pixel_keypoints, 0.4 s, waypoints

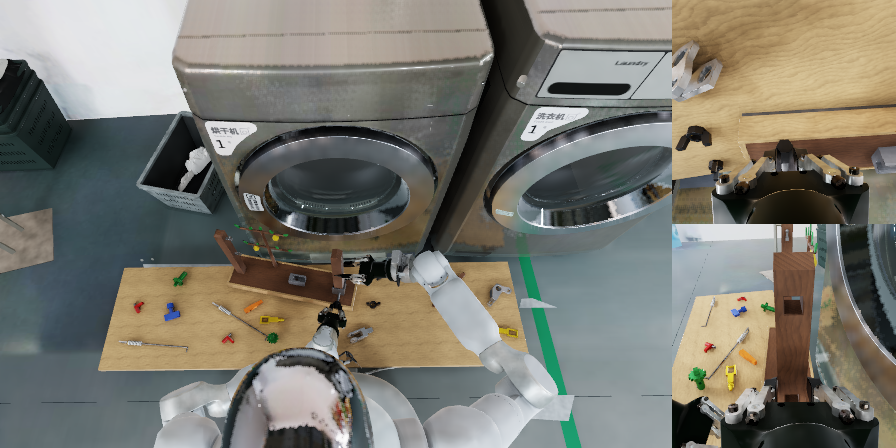R 9 146 1239, -85 8 52, 19 -87 45, 30. L 4 273 1349, 16 -30 94, -98 -18 11, 17. Camera 1491, -2 -47 -88

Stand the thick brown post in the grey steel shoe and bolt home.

R537570503503576509504567498 L494644500498616499504617500
